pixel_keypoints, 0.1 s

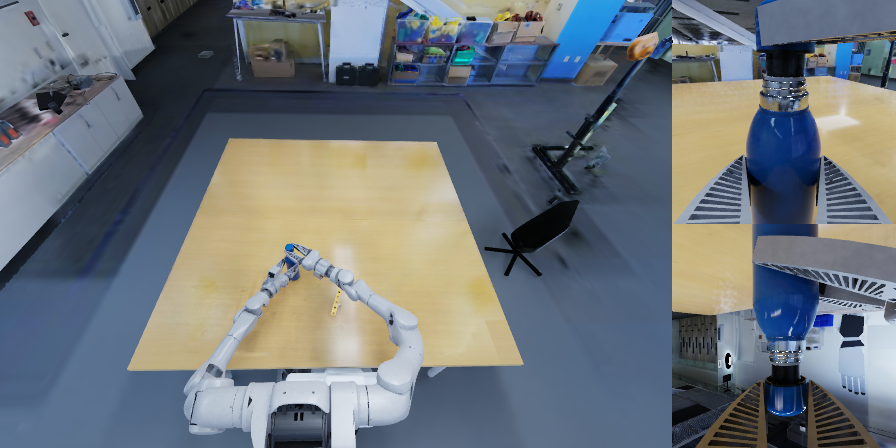R -227 123 1365, -82 -39 42, -57 62 -54, 43. L -234 200 1462, 37 -50 79, 92 31 -24, 73. Camera 1401, 2 -64 -77

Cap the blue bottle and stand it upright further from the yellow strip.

R473553501458533498451542504 L445578500462559501451553498
